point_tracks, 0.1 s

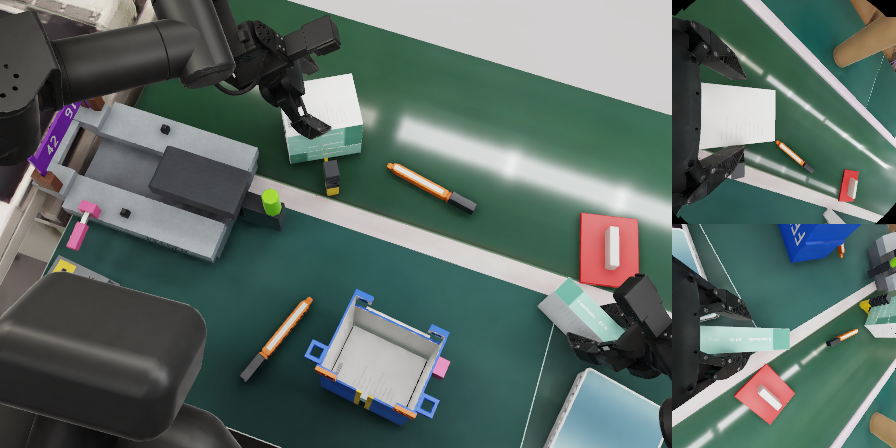R 395 157 1150, -33 -6 94, 75 -62 22, 55. L -19 -201 1239, 50 19 84, 18 93 -32, 108. Camera 1200, 0 -34 -94
0: (645.2, 341.1, 1.037)
1: (572.8, 340.6, 1.142)
2: (605.5, 309.1, 1.159)
10: (284.5, 78.7, 1.138)
11: (331.6, 138.4, 1.218)
12: (317.9, 71.6, 1.260)

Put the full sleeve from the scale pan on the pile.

0: (645.1, 340.6, 1.038)
1: (573.0, 339.7, 1.143)
2: (605.4, 308.6, 1.159)
10: (279.4, 76.3, 1.127)
11: (326.9, 136.8, 1.207)
12: (313.1, 69.5, 1.249)
